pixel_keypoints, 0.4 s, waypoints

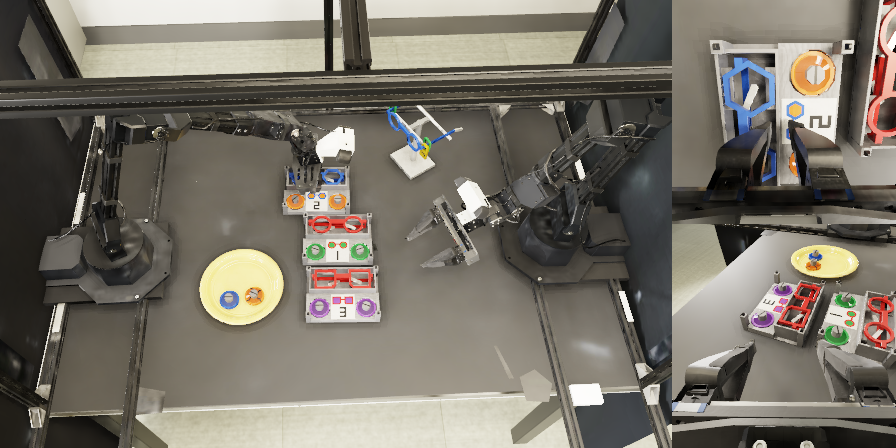R 171 51 1223, -88 46 9, -37 -80 48, 62. L -44 -90 1390, 24 52 82, -1 85 -53, 16. Camera 1175, 0 -52 -86

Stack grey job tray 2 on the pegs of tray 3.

R635497500592564499573511501 L466395500481449501481434499
